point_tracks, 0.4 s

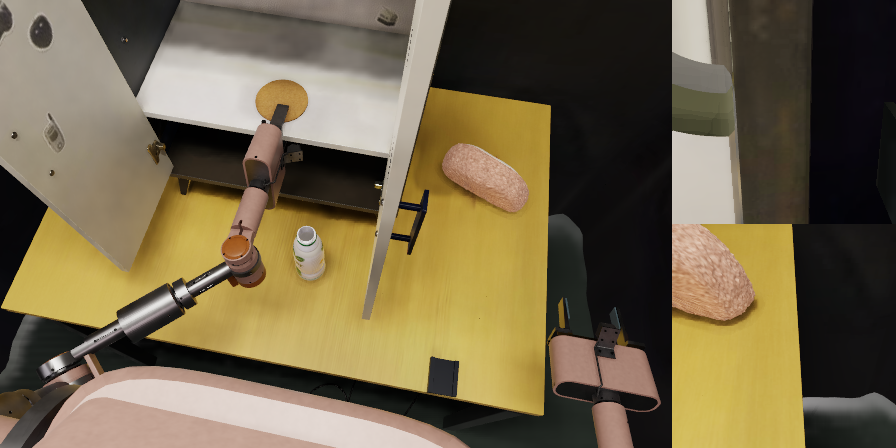R 430 149 872, 19 -68 71, 98 17 -11, 78. L -103 -198 988, 20 -83 53, -2 53 85, 51. Camera 1132, 0 -42 -91
0: (601.3, 374.3, 0.787)
1: (559.5, 306.3, 0.877)
2: (619.0, 317.0, 0.867)
10: (265.6, 169.4, 0.925)
11: (283.8, 133.8, 1.018)
12: (281.5, 108.1, 0.958)

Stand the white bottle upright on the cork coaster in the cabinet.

0: (601.3, 374.3, 0.787)
1: (559.7, 306.4, 0.877)
2: (618.9, 317.0, 0.867)
10: (252.0, 202.1, 0.876)
11: (272.7, 161.8, 0.969)
12: (268.6, 135.9, 0.908)
